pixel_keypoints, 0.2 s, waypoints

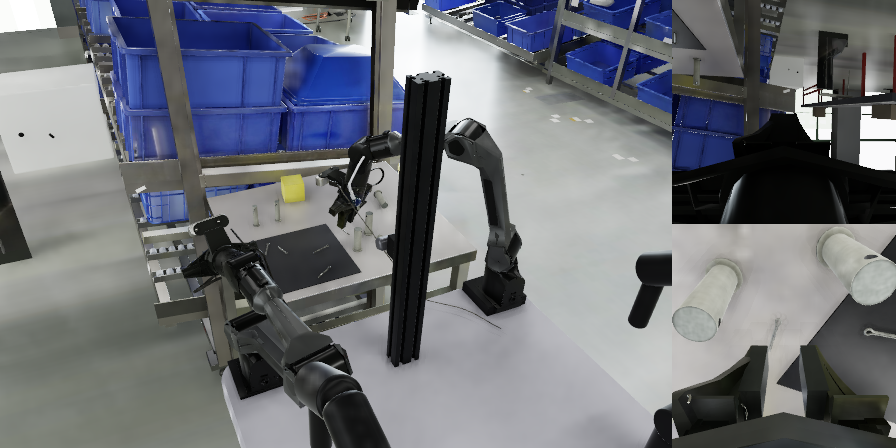R 26 -10 1482, -19 75 63, -60 42 -68, 23. L -272 66 1212, -48 -8 87, -84 33 -43, 0. Camera 870, 0 -83 -56

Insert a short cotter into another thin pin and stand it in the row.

R518442504511488505504497509 L392557500369549499380542501
